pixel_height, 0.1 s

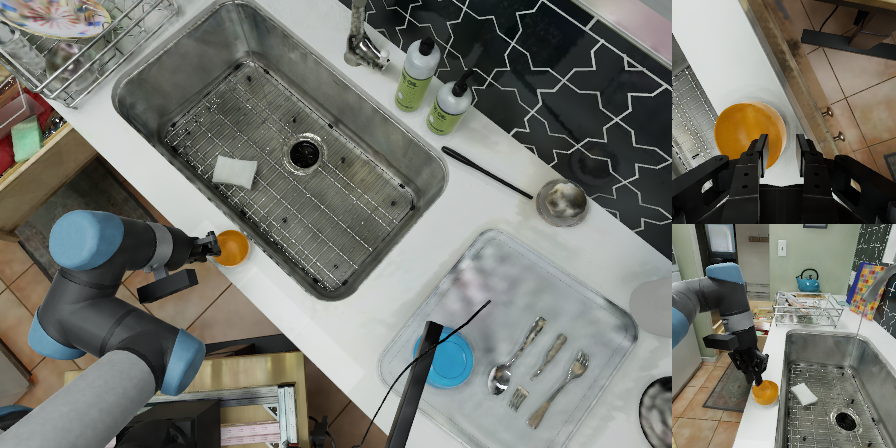R -253 764 111, 23 97 7, -92 24 -32, 26. Camera 1055, 0 98 22, 100 0 0

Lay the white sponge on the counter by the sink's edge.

R204248319500495502540
